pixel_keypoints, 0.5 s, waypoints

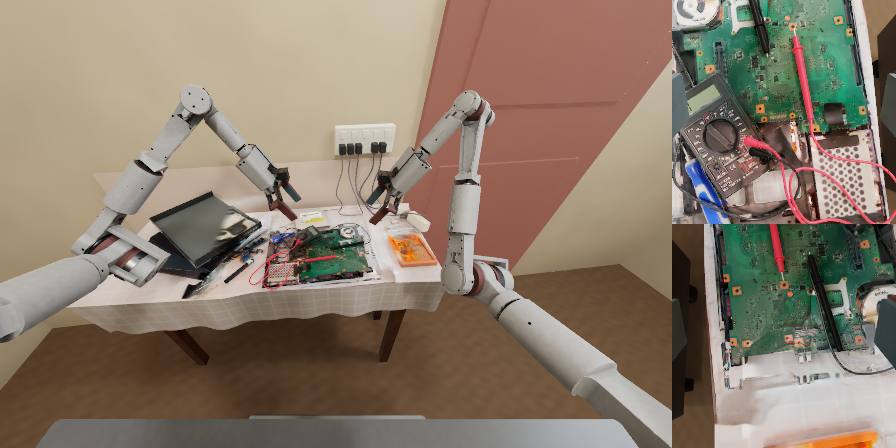R 93 -30 624, -52 66 54, 0 -64 77, 78. L -108 -40 635, 53 65 54, 0 64 -77, 78. Base. Head 0 39. Camera 579, 0 -77 -64

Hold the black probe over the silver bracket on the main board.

R563434500536501500532469500 L432430500459495500464464500 B524500500
